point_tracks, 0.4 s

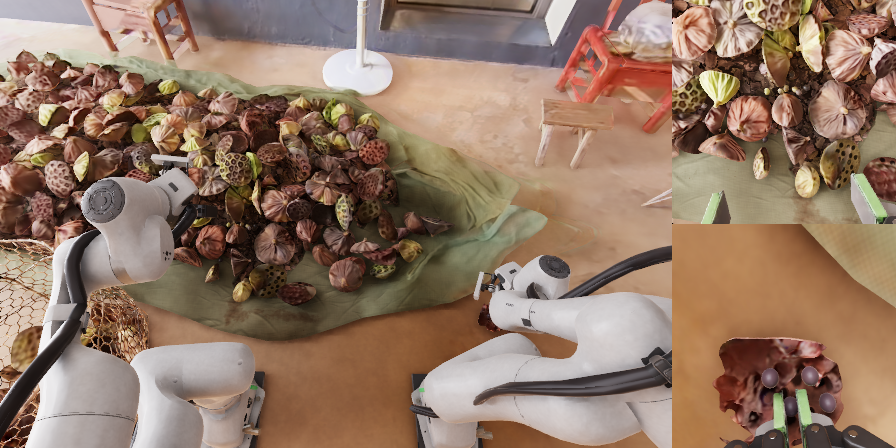R 509 282 1124, 0 54 84, 32 -80 51, 11. L -354 -26 892, 1 3 100, 100 1 -1, 88. Camera 1153, -1 -54 -84
0: (514.7, 300.5, 1.023)
1: (498.3, 318.9, 1.117)
2: (499.2, 309.7, 1.132)
10: (171.0, 210.4, 0.772)
11: (215.2, 213.7, 0.892)
12: (172.0, 213.4, 0.892)

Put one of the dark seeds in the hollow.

0: (519.1, 295.6, 0.994)
1: (502.4, 313.5, 1.090)
2: (502.9, 307.4, 1.100)
